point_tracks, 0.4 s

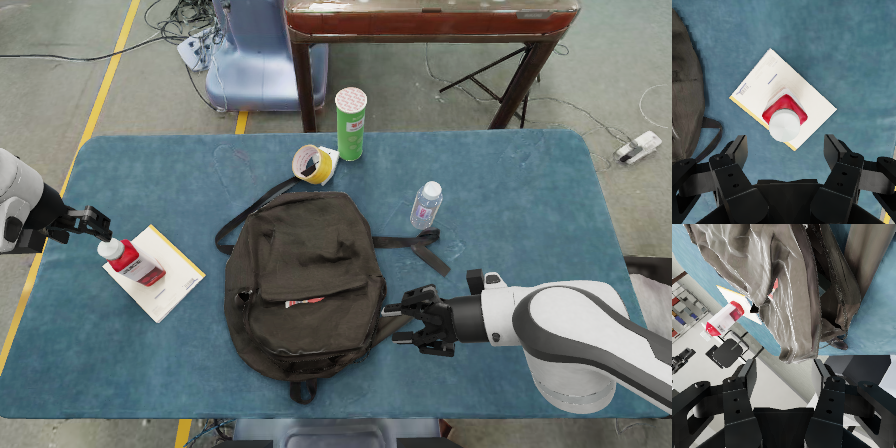R 108 180 668, -87 19 46, 36 88 30, 50. L -444 21 655, 2 39 92, -100 3 1, 68. Camera 861, -2 -39 -92
0: (464.7, 319.3, 0.612)
1: (390.1, 308.7, 0.657)
2: (402.1, 339.8, 0.678)
10: (31.5, 206.3, 0.545)
11: (59.1, 236.8, 0.655)
12: (109.0, 235.1, 0.655)

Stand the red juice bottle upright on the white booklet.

0: (464.6, 319.3, 0.612)
1: (390.0, 308.7, 0.657)
2: (402.0, 339.7, 0.678)
10: (30.2, 204.0, 0.542)
11: (57.8, 235.5, 0.652)
12: (107.9, 233.8, 0.652)
